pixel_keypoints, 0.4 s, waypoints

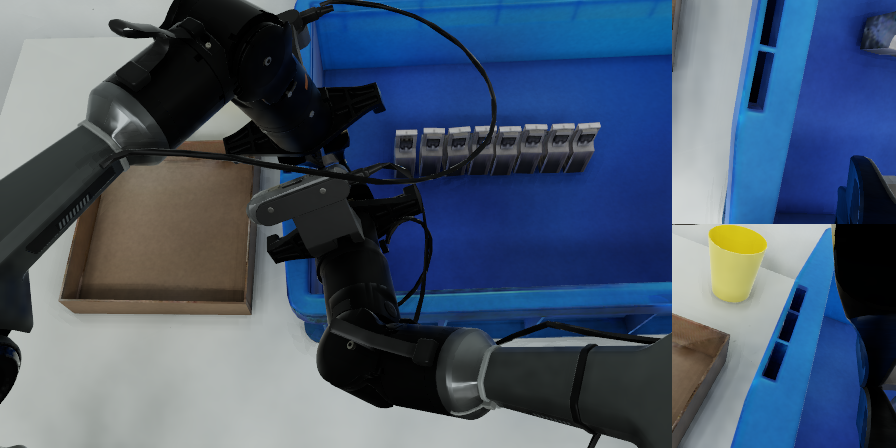R -1 -48 632, -9 -68 72, 93 -33 -19, 15. L -10 -73 627, 27 22 94, 93 -30 -20, 15. Camera 715, -6 -45 -89

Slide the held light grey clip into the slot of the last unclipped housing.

R517571497489445498518430499 L440307505507370502462394506
